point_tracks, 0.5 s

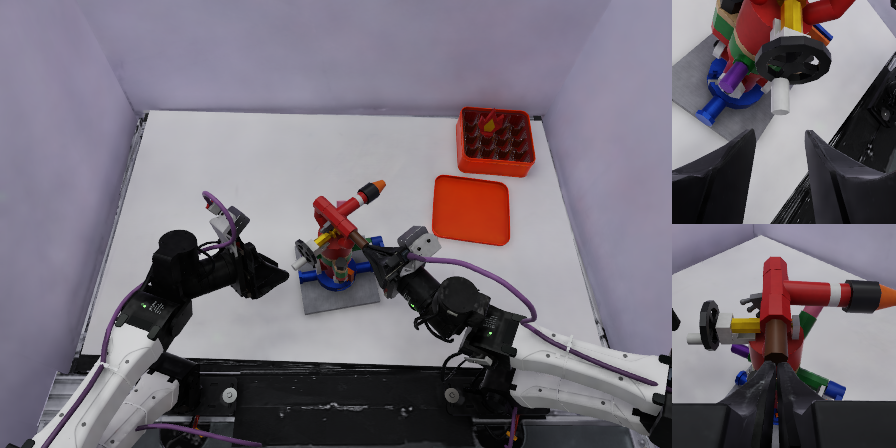R 61 47 802, -64 -66 39, 77 -56 32, 0. L -109 83 841, 81 -27 51, 58 31 -75, 36. Camera 965, 0 -51 -86
0: (419.2, 300.1, 0.755)
1: (366.3, 254.0, 0.798)
2: (374.7, 247.5, 0.805)
10: (215.4, 291.8, 0.779)
11: (284.5, 275.0, 0.820)
12: (270.0, 263.4, 0.862)

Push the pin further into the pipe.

0: (419.0, 299.0, 0.753)
1: (365.5, 253.0, 0.795)
2: (373.9, 246.4, 0.802)
10: (215.4, 291.8, 0.779)
11: (284.6, 275.0, 0.820)
12: (270.0, 263.3, 0.862)
